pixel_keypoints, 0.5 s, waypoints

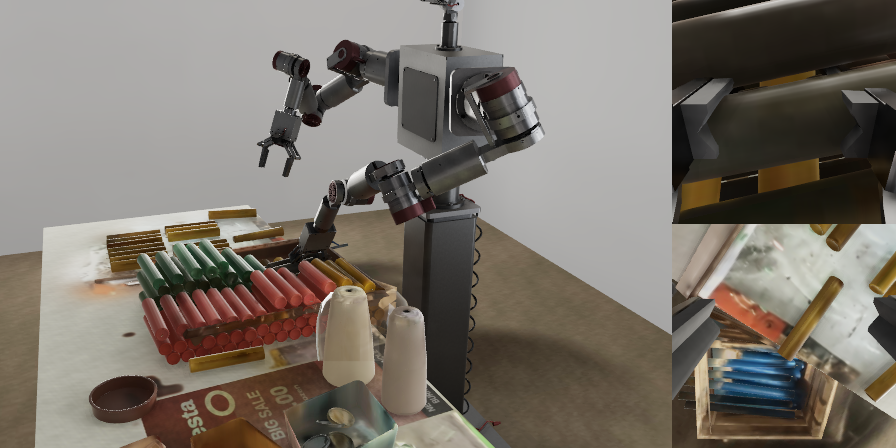R -206 -166 2365, -28 93 21, -85 -35 40, 82. L -95 130 2135, -27 61 75, 91 -9 41, 42. Camera 911, 0 -94 -34

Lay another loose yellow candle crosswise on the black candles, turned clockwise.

L478508492476544491459547493
